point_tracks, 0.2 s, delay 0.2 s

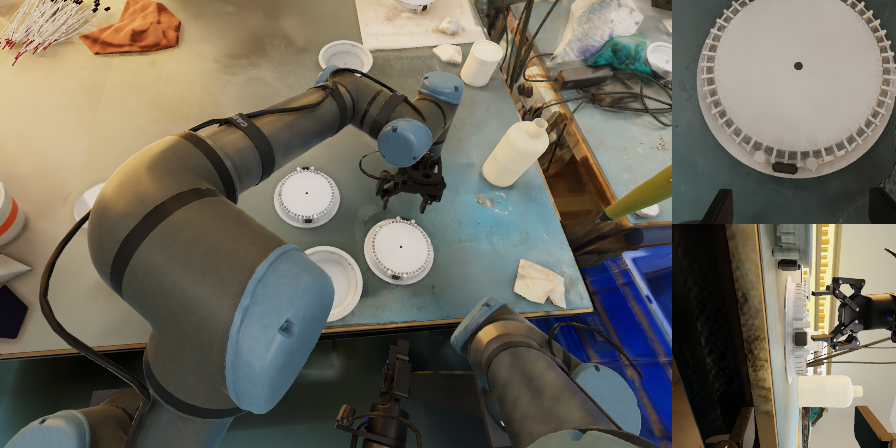R 131 253 665, 25 -83 50, 7 -50 -86, 68. L 164 -36 787, -8 66 74, -100 -10 -1, 87. Camera 731, 5 -42 -91
0: (389.8, 410.9, 0.604)
1: (394.3, 349.5, 0.703)
2: (404.6, 342.2, 0.627)
10: (415.3, 170.9, 0.698)
11: (381.0, 207.2, 0.787)
12: (424.3, 211.5, 0.788)

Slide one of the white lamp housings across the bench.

0: (386.8, 402.0, 0.627)
1: (391.6, 343.8, 0.726)
2: (401.3, 335.9, 0.650)
10: (412.2, 177.1, 0.719)
11: (379.2, 211.8, 0.807)
12: (421.4, 215.9, 0.809)
